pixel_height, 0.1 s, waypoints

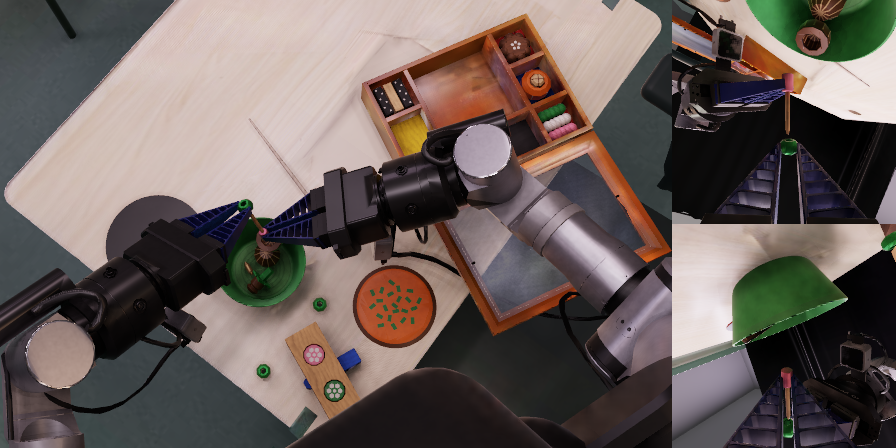R -82 1006 267, -91 37 -20, 7 -34 -94, 10. L -115 950 278, 64 43 64, -77 41 49, 17. Camera 1105, 0 96 27, 100 0 0

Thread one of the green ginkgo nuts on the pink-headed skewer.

R271232100501500500490 L241215153499500500483
